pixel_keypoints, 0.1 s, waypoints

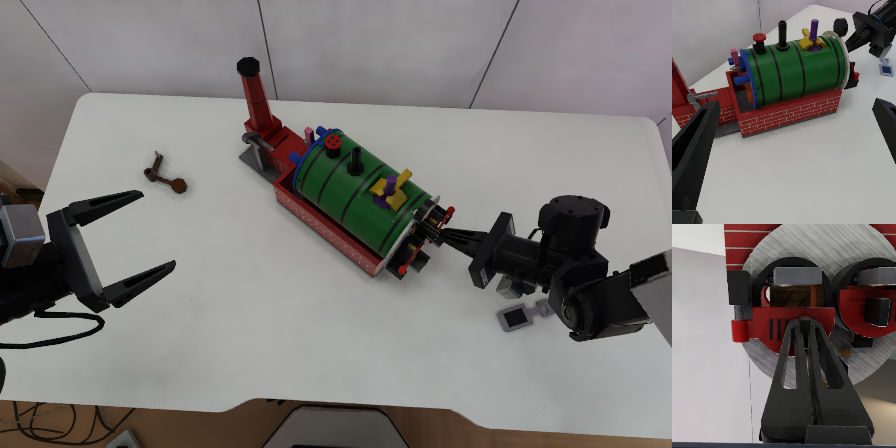R 174 19 673, -72 -26 64, -57 75 -33, 6. L -213 10 487, 84 -42 33, 52 78 -34, 97. Camera 729, 0 -39 -92

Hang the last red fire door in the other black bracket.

R684560503613513504606527507 L198587501332579499293451502
